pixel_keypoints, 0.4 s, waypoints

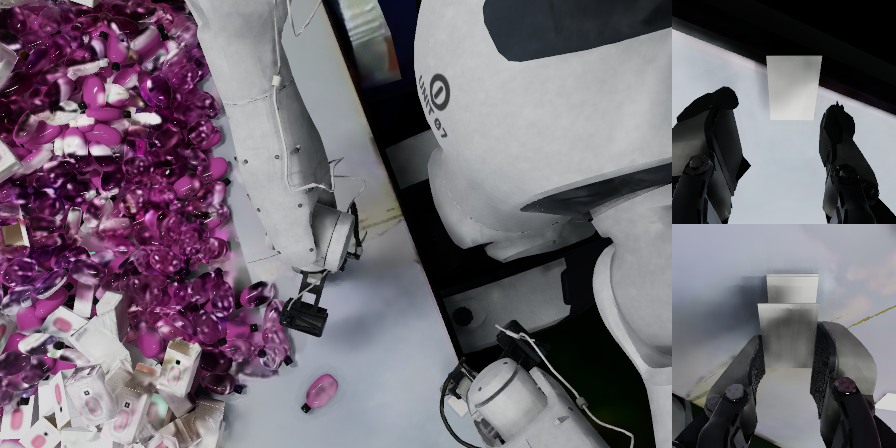R -32 67 918, 0 24 97, -96 -28 7, 30. L 216 281 875, 0 24 97, 69 70 -18, 47. Camera 952, 0 -24 -97

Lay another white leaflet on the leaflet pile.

R479537500493564501469552500 L651768503647783502616734503
